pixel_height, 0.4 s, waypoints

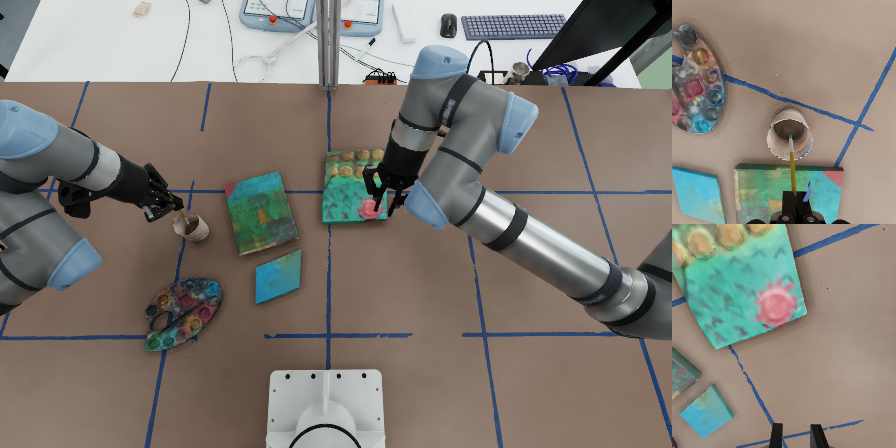R 120 633 268, -15 91 -40, 94 0 -34, 26. L -344 645 279, 23 97 9, -34 0 94, 5. Camera 829, 2 94 34, 100 -2 0

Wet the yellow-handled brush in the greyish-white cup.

R384208196501499500499 L179209158501500500495
